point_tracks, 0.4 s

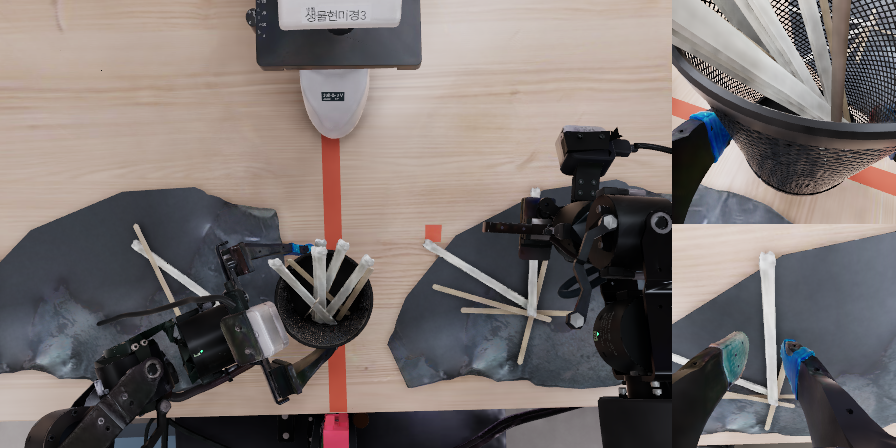R 227 6 663, -1 -1 100, 100 5 1, 23. L -12 69 622, 87 -35 35, 38 93 -1, 85. Camera 706, 0 -1 -100
0: (591.5, 231.1, 0.543)
1: (524.9, 228.0, 0.663)
2: (563.8, 230.1, 0.664)
10: (214.5, 340.3, 0.580)
11: (344.1, 338.9, 0.622)
12: (305.3, 243.4, 0.623)

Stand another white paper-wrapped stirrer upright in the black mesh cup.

0: (588.7, 229.7, 0.549)
1: (523.8, 228.7, 0.669)
2: (562.9, 230.7, 0.669)
10: (214.5, 340.2, 0.580)
11: (336.6, 320.2, 0.622)
12: (312.9, 261.9, 0.622)
